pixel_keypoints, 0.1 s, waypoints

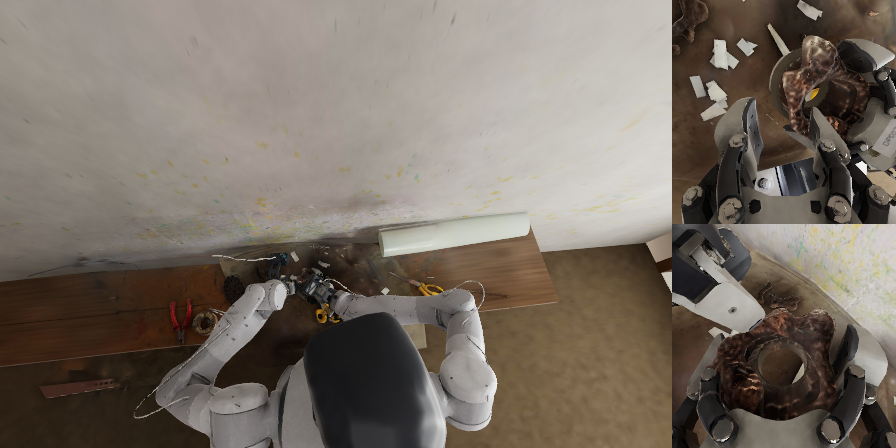R -117 214 1256, -79 -34 51, 54 -79 30, 95. L -152 217 1222, 23 1 97, 97 -9 -23, 44. Camera 1395, -2 -40 -91

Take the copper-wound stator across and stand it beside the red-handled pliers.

R494607500463598504474573495 L447596512470588511450589512
